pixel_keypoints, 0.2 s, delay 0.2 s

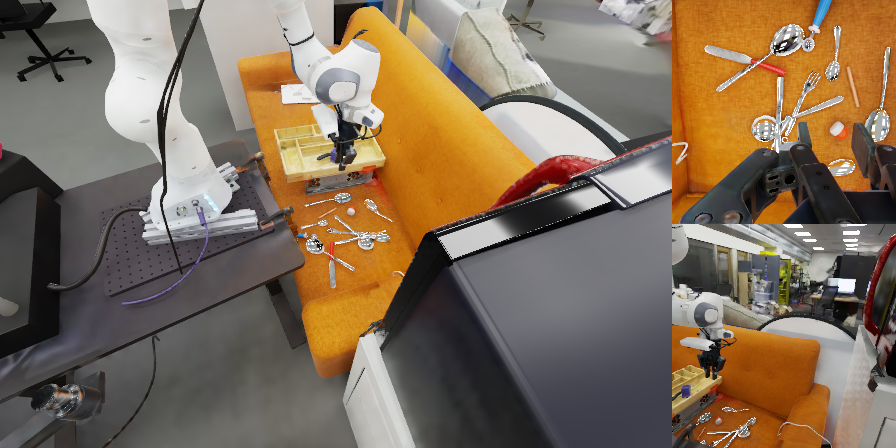R 13 -194 935, -17 64 75, -31 -76 58, 34. Camera 1038, 0 -58 -81

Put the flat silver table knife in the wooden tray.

R510359504505417503499398507
